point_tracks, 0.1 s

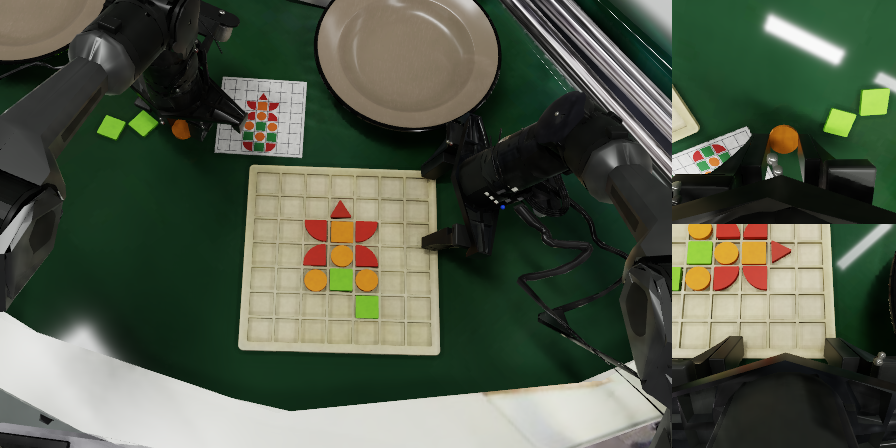R 113 -21 922, -55 29 78, 2 -93 36, 76. L -176 -118 920, -5 33 94, -91 -41 10, 23. Camera 865, 5 -36 -93
0: (507.6, 169.4, 0.828)
1: (434.5, 244.5, 0.905)
2: (432.4, 167.9, 0.940)
10: (167.7, 68.8, 0.807)
11: (166.8, 114.5, 0.922)
12: (200.2, 129.5, 0.918)

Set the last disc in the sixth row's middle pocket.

0: (503.2, 178.3, 0.842)
1: (433.1, 254.5, 0.917)
2: (430.5, 179.8, 0.955)
10: (169.1, 66.5, 0.805)
11: (173.8, 114.4, 0.920)
12: (198.3, 125.2, 0.916)
